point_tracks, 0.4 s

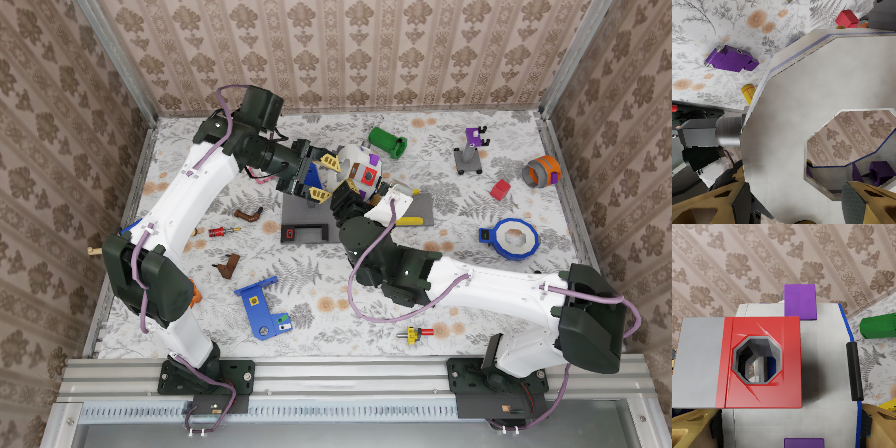R 48 -63 801, -6 -79 61, 82 31 48, 56. L -12 -83 814, 82 28 49, 34 -94 -3, 42. Camera 948, -3 -49 -87
0: (368.3, 242.7, 0.728)
1: (345.4, 183.3, 0.783)
2: (377.3, 197.2, 0.819)
10: (273.8, 158.7, 0.755)
11: (335.4, 165.4, 0.813)
12: (324.5, 196.2, 0.815)

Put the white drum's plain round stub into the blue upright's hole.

0: (369.3, 243.2, 0.727)
1: (355.1, 187.0, 0.789)
2: (369.9, 193.5, 0.807)
10: (259.4, 156.1, 0.745)
11: (322.5, 165.3, 0.804)
12: (311.1, 195.7, 0.804)
